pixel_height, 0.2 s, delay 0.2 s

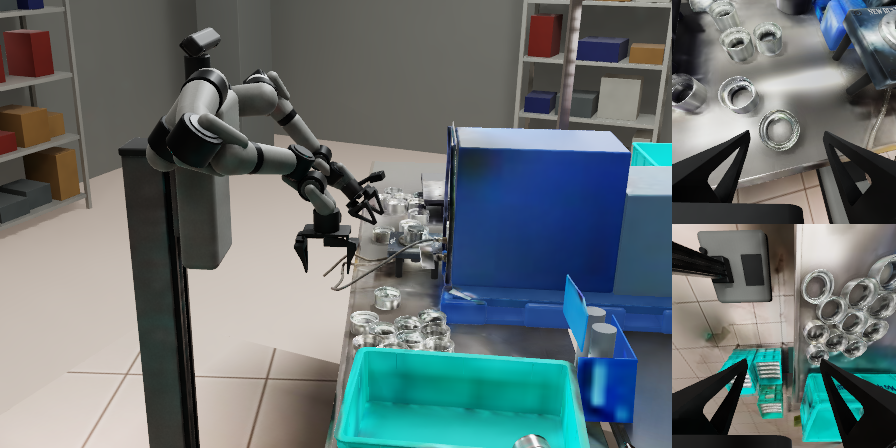R -19 678 1574, 1 100 -2, 99 -1 -12, 89. L 125 790 2231, 68 71 -21, -29 0 -96, 89. Camera 869, 0 34 94, 100 0 0

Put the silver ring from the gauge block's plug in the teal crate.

R328268190500500500499 L377216079500499499501
